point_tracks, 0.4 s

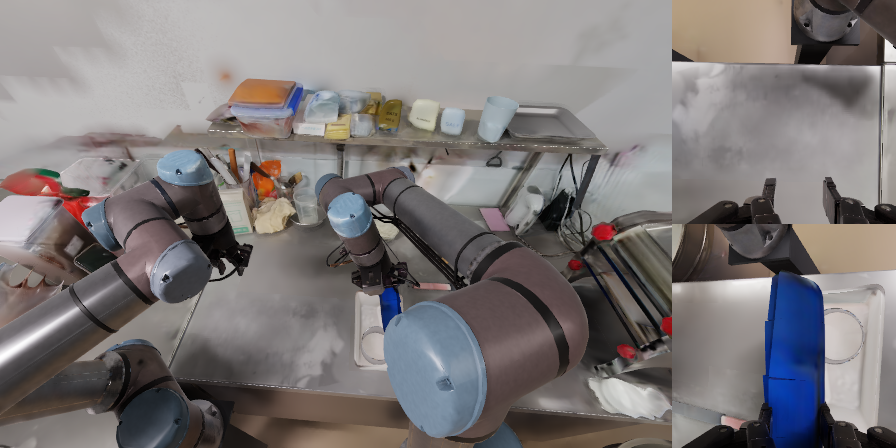R 132 168 727, 36 62 69, -93 23 28, 39. L -260 113 695, -1 68 74, -100 -6 4, 41. Camera 897, 1 -67 -74
0: (374.6, 264.6, 0.644)
1: (398.2, 286.8, 0.719)
2: (376.0, 290.7, 0.735)
10: (216.7, 238.5, 0.607)
11: (219.4, 268.5, 0.696)
12: (243.4, 270.1, 0.694)

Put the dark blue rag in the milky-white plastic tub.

0: (366.4, 280.9, 0.678)
1: (382.8, 301.9, 0.757)
2: (375.6, 303.1, 0.763)
10: (216.7, 238.5, 0.607)
11: (219.4, 268.5, 0.696)
12: (243.3, 270.1, 0.694)
